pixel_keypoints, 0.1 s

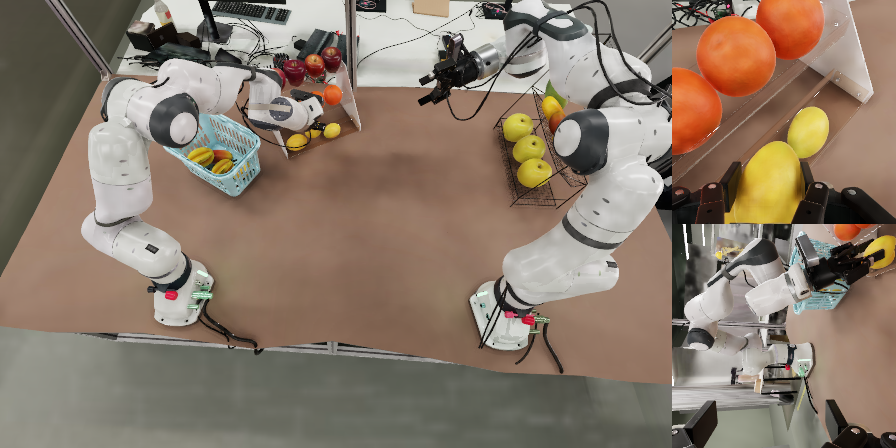R 252 -392 978, -90 42 7, 20 28 94, 89. L -88 -390 1296, 22 -15 96, 94 30 -16, 55. Camera 1112, 1 -44 -90

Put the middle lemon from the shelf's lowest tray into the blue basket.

R620279500584285495582324504 L469349499482357502474354497
